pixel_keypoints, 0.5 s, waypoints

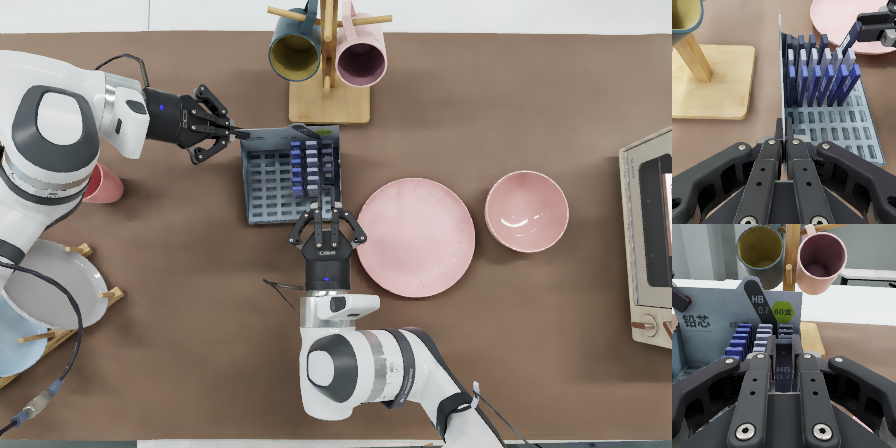R -16 -50 744, -2 -98 20, 100 -3 -3, 17. L -161 -153 749, 77 7 63, 1 99 -12, 3. Camera 854, 0 -12 -99

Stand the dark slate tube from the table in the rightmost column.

R497559509488455510500454512 L334341502404373503404357503
